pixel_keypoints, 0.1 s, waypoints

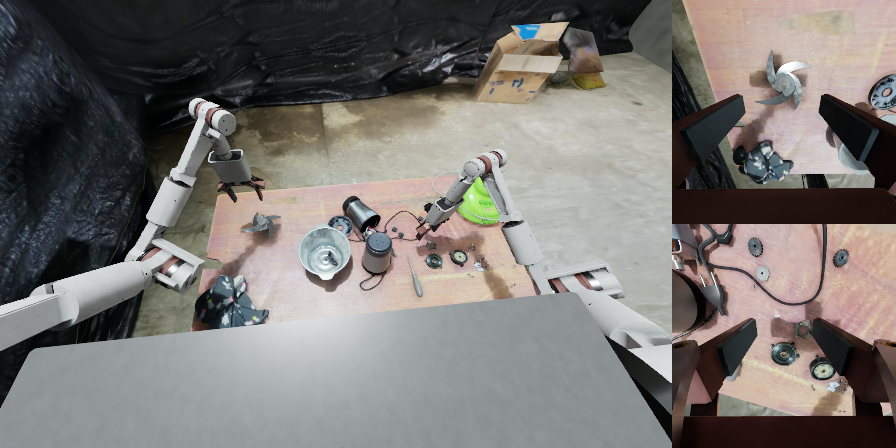R 321 32 815, -2 52 85, 86 -43 28, 61. L -292 -82 765, 0 52 86, 100 -8 5, 77. Base. Head -6 59. Camera 804, 0 -51 -86

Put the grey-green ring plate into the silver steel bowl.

R615496523594528523608515518 L399426499429462499397465500 B500500499
